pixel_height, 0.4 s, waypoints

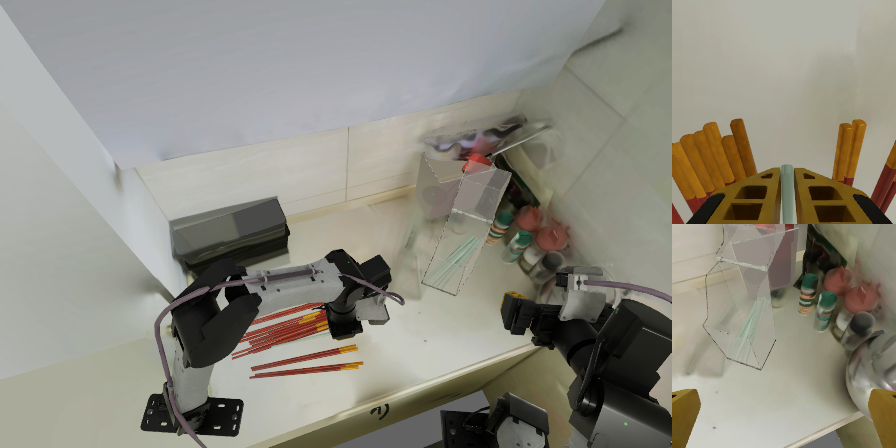R 353 595 253, 5 54 84, 100 1 -6, 94. L 20 848 289, 3 100 -8, 21 -9 -97, 5. Camera 875, 0 83 56, 100 0 0

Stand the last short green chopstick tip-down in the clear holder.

R544300280 L380290157523483452495
